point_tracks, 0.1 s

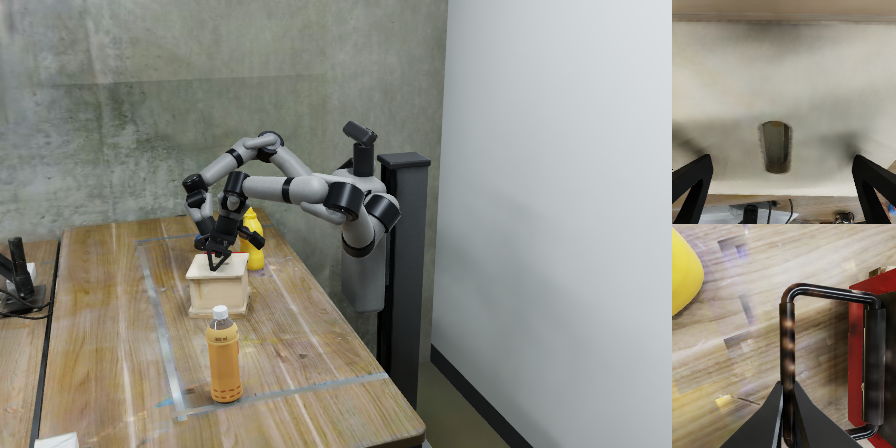R -338 106 1945, 38 91 17, 1 17 -98, 6. L -322 97 1756, -33 89 32, 3 35 -94, 89. Base. Camera 832, 0 -94 -34
0: (205.6, 223.0, 1.925)
1: (223.1, 258.6, 1.957)
2: (221.7, 260.6, 1.932)
10: (228.4, 220.5, 1.717)
11: (213.2, 268.7, 1.705)
12: (219.0, 252.3, 1.807)
base: (0.000, 0.000, 0.000)

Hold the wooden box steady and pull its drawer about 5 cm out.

0: (205.8, 222.3, 1.927)
1: (223.1, 258.2, 1.957)
2: (222.0, 259.7, 1.937)
10: (228.5, 222.7, 1.719)
11: (214.5, 271.2, 1.707)
12: (220.2, 254.9, 1.809)
